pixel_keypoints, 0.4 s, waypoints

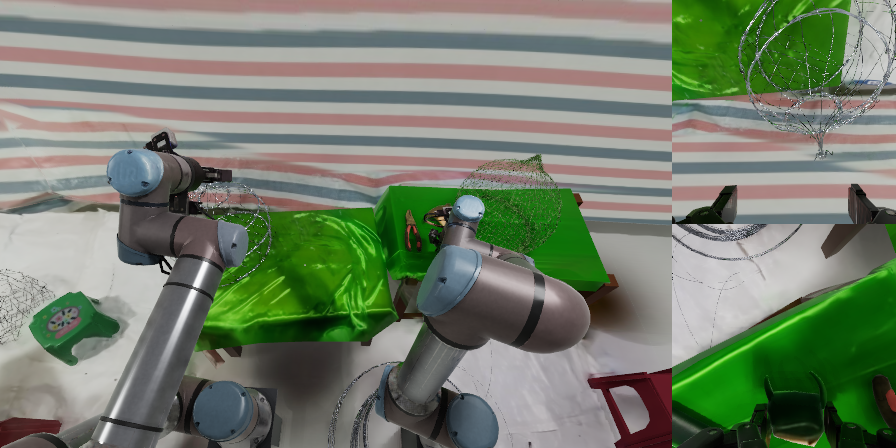R 369 90 1193, 8 42 90, -87 -41 27, 49. L -315 -121 867, 3 -13 99, -100 -4 2, 87. Camera 1076, 1 -56 -83

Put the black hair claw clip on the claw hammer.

R615525515612548518604543509 L351426500350425500395428500
